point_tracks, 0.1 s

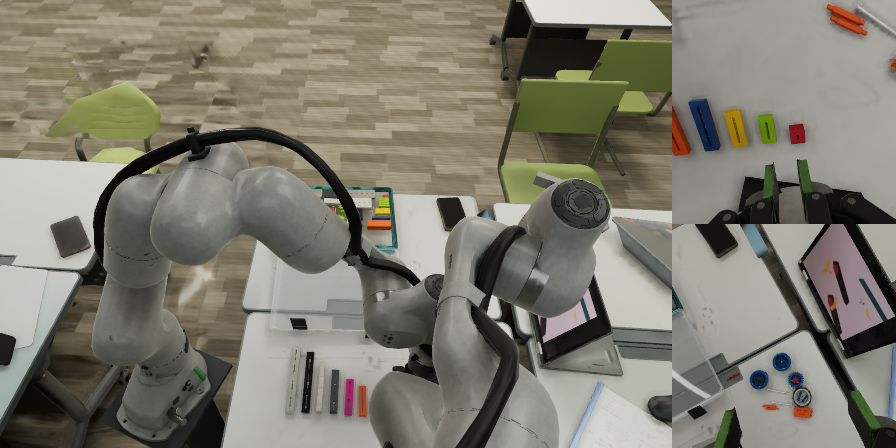R 355 65 908, 16 27 95, 92 30 -24, 87. L 183 373 1041, -1 77 64, 100 4 -3, 20. Camera 1109, 0 -68 -74
0: (537.2, 243.8, 0.794)
1: (493.9, 249.3, 0.921)
2: (551.3, 266.9, 0.895)
10: (427.0, 362.8, 0.964)
11: (428.9, 395.1, 1.040)
12: (410.8, 394.2, 1.042)

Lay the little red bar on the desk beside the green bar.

0: (537.3, 243.8, 0.794)
1: (493.9, 249.3, 0.921)
2: (551.3, 266.9, 0.895)
10: (405.2, 345.9, 0.947)
11: (418.1, 378.0, 1.027)
12: (381.1, 376.2, 1.030)
